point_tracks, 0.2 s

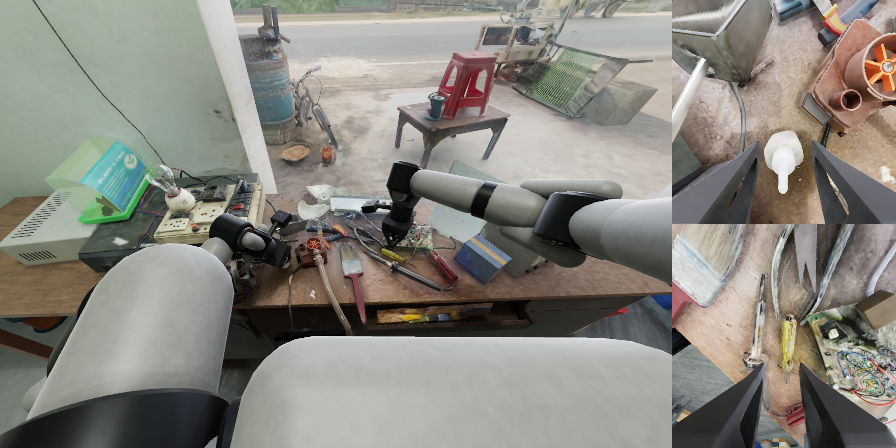R 171 51 692, -4 79 61, 52 -50 69, 33. L -160 93 684, 21 32 92, 89 32 -32, 48. Base. Camera 606, 0 -69 -72
0: (402.4, 207.5, 0.619)
1: (390.5, 246.4, 0.674)
2: (396.7, 236.5, 0.710)
10: (260.5, 245.9, 0.574)
11: (291.0, 259.8, 0.674)
12: (272.0, 251.5, 0.695)
base: (0.000, 0.000, 0.000)

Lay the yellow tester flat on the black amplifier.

0: (400.6, 215.8, 0.624)
1: (389.0, 252.2, 0.686)
2: (395.6, 241.6, 0.719)
10: (258.6, 238.4, 0.558)
11: (290.9, 253.9, 0.656)
12: (271.9, 244.8, 0.680)
